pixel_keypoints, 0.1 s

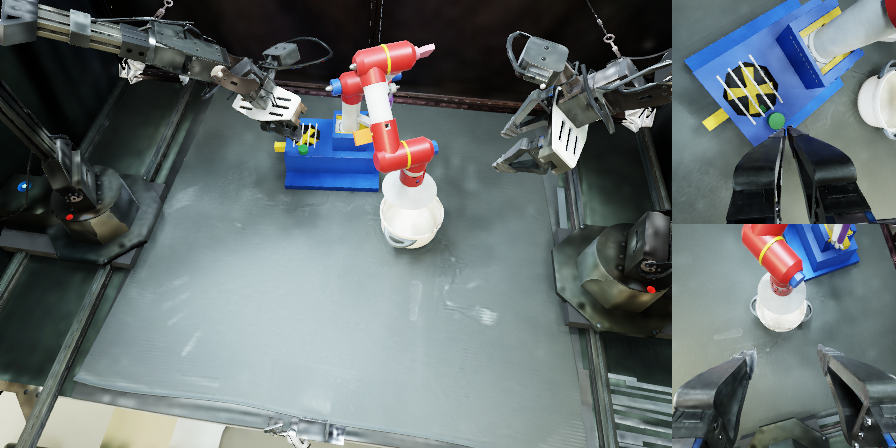R 241 -109 672, -56 22 80, 38 -78 49, 56. L -76 -168 895, 50 33 80, 76 27 -59, 0. Camera 777, -2 -54 -84

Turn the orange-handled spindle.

R750336500662418499673358502 L415336456471384438465381442
